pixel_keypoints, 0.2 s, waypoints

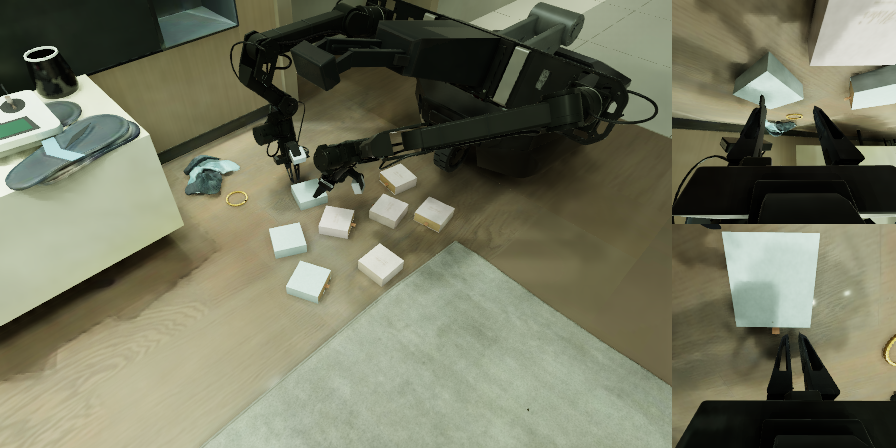R -135 -152 1387, 14 87 47, -92 29 -27, 14. L -53 -109 1296, -48 48 73, -28 70 -65, 59. Camera 948, 0 -69 -73

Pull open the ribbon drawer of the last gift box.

R452379500463430499455432501 L507421464489483456499443480
